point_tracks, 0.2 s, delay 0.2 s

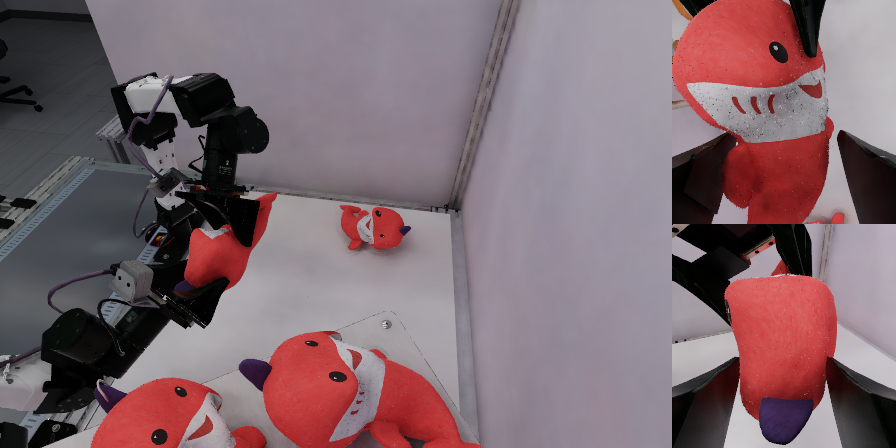R -221 82 678, 56 -74 37, 81 39 -43, 74. L -191 20 725, -13 99 1, -61 -9 79, 90. Camera 807, 0 -72 -69
0: (154.8, 332.0, 0.634)
1: (187.9, 260.5, 0.698)
2: (225.1, 285.2, 0.657)
10: (238.8, 169.6, 0.723)
11: (219.0, 232.0, 0.768)
12: (243.7, 238.9, 0.682)

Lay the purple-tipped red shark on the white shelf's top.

0: (152.2, 339.5, 0.617)
1: (203.8, 277.2, 0.679)
2: (223.0, 294.8, 0.654)
10: (247.3, 118.4, 0.755)
11: (239.1, 185.0, 0.799)
12: (277.8, 177.7, 0.732)
